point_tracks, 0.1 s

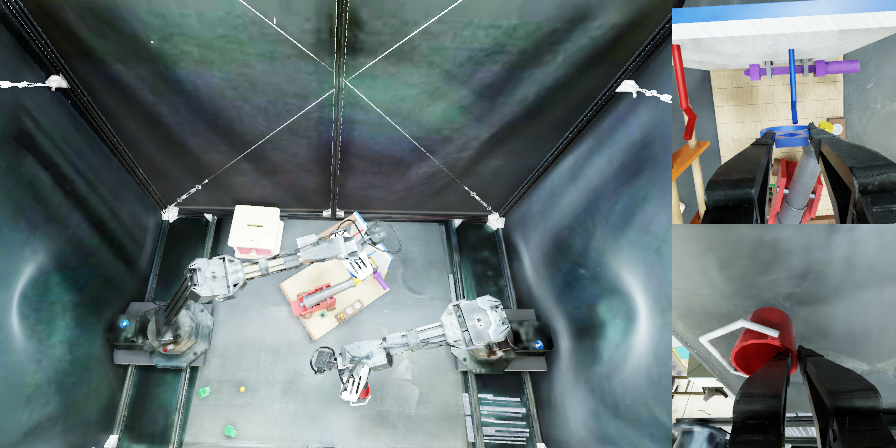R 78 450 1086, 19 60 78, 30 -79 53, 4. L 61 109 1134, 26 23 94, 56 75 -35, 25. Camera 1248, 2 -44 -90
0: (356.9, 369.2, 0.993)
1: (362.0, 386.1, 1.080)
2: (364.3, 377.4, 1.093)
10: (346.9, 254.3, 1.022)
11: (360.9, 266.7, 1.126)
12: (352.2, 254.7, 1.142)

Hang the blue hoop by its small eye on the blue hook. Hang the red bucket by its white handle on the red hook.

0: (357.0, 369.2, 0.993)
1: (362.3, 385.3, 1.081)
2: (364.1, 378.2, 1.092)
10: (347.9, 254.1, 1.015)
11: (360.0, 263.1, 1.123)
12: (356.1, 257.8, 1.131)
